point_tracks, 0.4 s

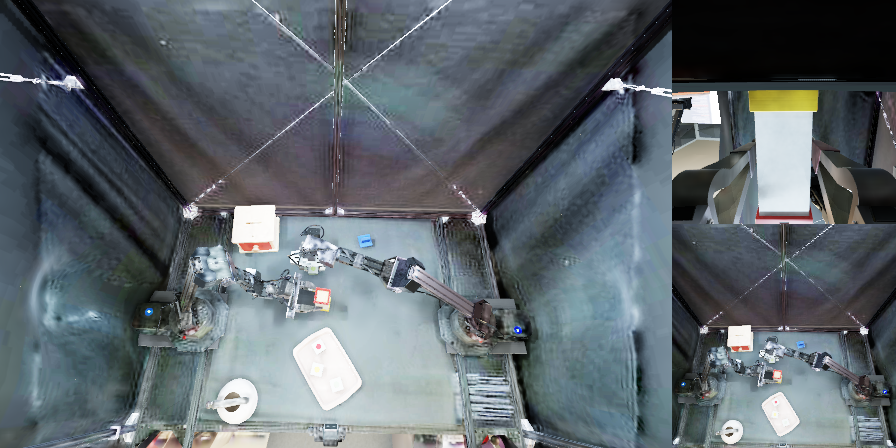R -84 168 1172, 0 48 88, -100 -4 2, 36. L -53 263 1079, 98 19 4, 15 -89 44, 43. Camera 1144, 2 -44 -90
0: (311.2, 256.4, 1.066)
1: (320.9, 269.2, 1.171)
2: (306.2, 268.6, 1.172)
10: (286.3, 293.8, 1.074)
11: (322.2, 291.2, 1.093)
12: (319.0, 309.2, 1.065)

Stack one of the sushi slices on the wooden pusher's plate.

0: (310.6, 253.1, 1.024)
1: (315.6, 266.3, 1.129)
2: (310.1, 266.1, 1.129)
10: (286.2, 293.9, 1.074)
11: (321.0, 297.3, 1.083)
12: (320.0, 303.0, 1.075)
